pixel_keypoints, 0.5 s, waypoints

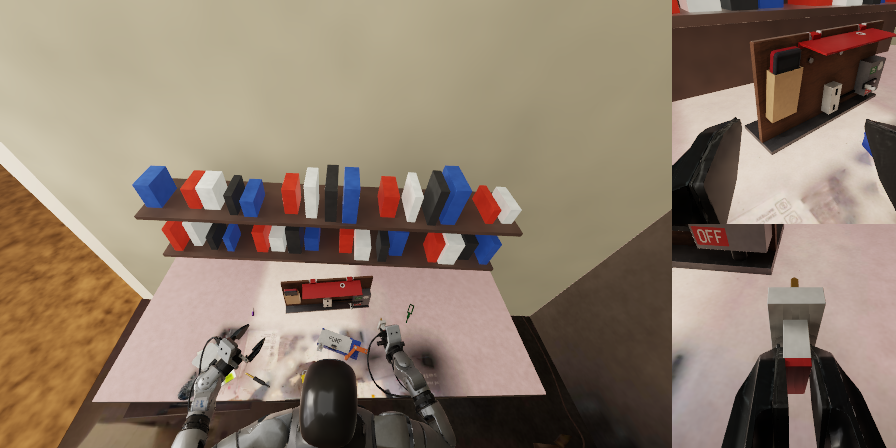R 184 410 986, -22 -33 92, 97 -14 18, 12. L -263 353 818, 55 -56 62, 83 41 -37, 69. Camera 1021, 3 -70 -72

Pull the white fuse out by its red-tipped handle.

R559694503544659504549657502 L389714500430676498409651502
